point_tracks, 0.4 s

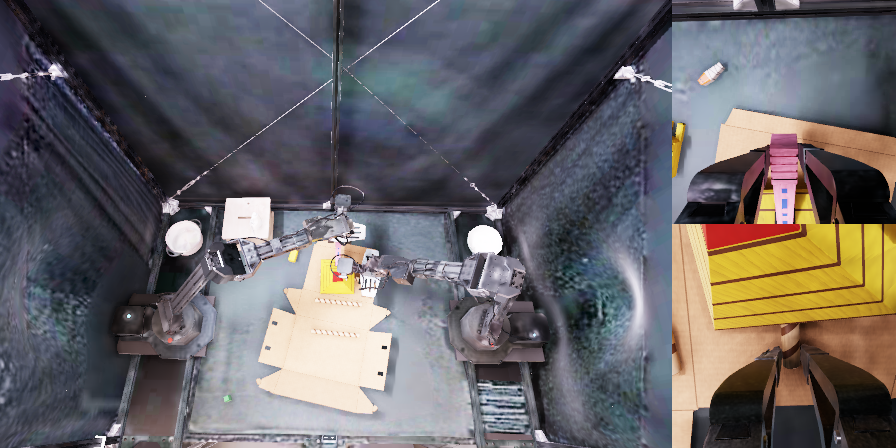R 90 185 1282, -27 30 92, 13 -93 34, 11. L 9 46 1261, -3 16 99, 100 4 2, 21. Camera 1250, 2 -43 -90
0: (375.8, 272.8, 1.172)
1: (362.2, 283.9, 1.276)
2: (363.2, 274.7, 1.287)
10: (340.0, 233.0, 1.143)
11: (344.8, 238.3, 1.261)
12: (332.5, 237.8, 1.260)

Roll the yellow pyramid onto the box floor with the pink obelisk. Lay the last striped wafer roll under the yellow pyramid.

0: (374.3, 273.9, 1.167)
1: (361.0, 283.0, 1.274)
2: (361.3, 277.1, 1.281)
10: (339.9, 232.7, 1.144)
11: (341.5, 237.9, 1.263)
12: (335.5, 237.7, 1.262)
